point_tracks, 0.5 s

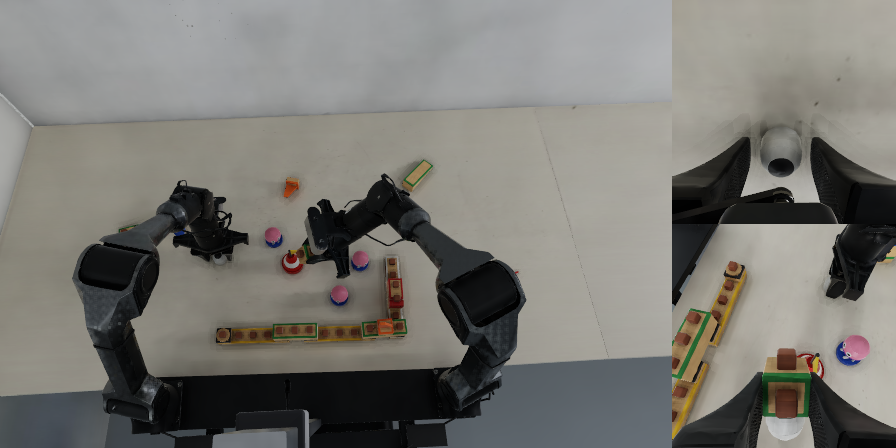R -52 58 912, -65 44 62, -25 -89 38, 31. L -280 73 1047, 0 53 85, 100 -4 3, 45. Camera 1013, 1 -40 -92
0: (349.6, 226.5, 0.838)
1: (314.0, 263.2, 0.902)
2: (308.4, 240.7, 0.922)
10: (206.0, 228.4, 0.945)
11: (232.2, 254.1, 1.048)
12: (204.8, 255.3, 1.046)

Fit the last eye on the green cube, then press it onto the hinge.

0: (350.6, 226.5, 0.841)
1: (312.8, 256.1, 0.910)
2: (310.9, 247.3, 0.918)
10: (205.1, 227.0, 0.939)
11: (222.0, 253.6, 1.041)
12: (213.5, 254.0, 1.040)
